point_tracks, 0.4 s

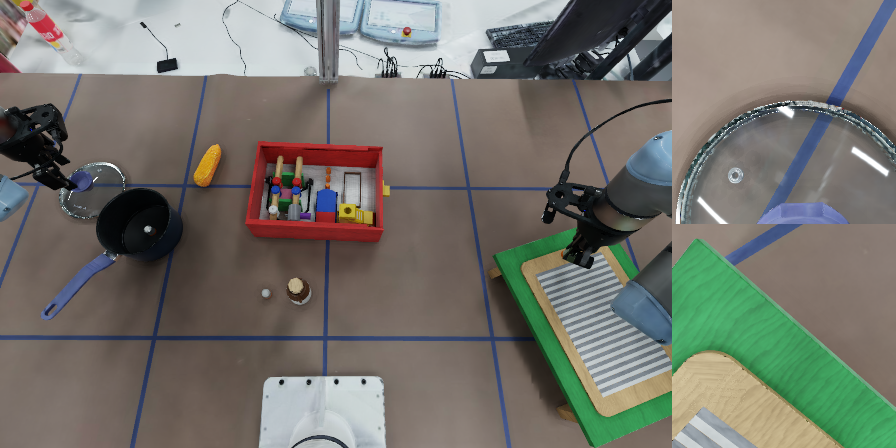R 495 60 662, 21 47 86, 51 -80 32, 20. L -663 -122 783, -1 36 93, 49 81 -31, 76. Camera 788, 1 -36 -93
0: (601.7, 226.4, 0.559)
1: (569.5, 260.8, 0.656)
2: (574.7, 245.0, 0.669)
10: (25.0, 146.1, 0.672)
11: (73.2, 189.9, 0.769)
12: (64.3, 160.2, 0.798)

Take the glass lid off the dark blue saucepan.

0: (575.7, 213.6, 0.581)
1: (549.4, 243.5, 0.683)
2: (550.4, 235.3, 0.690)
10: (24.8, 146.2, 0.672)
11: (73.1, 189.9, 0.768)
12: (64.1, 160.2, 0.798)
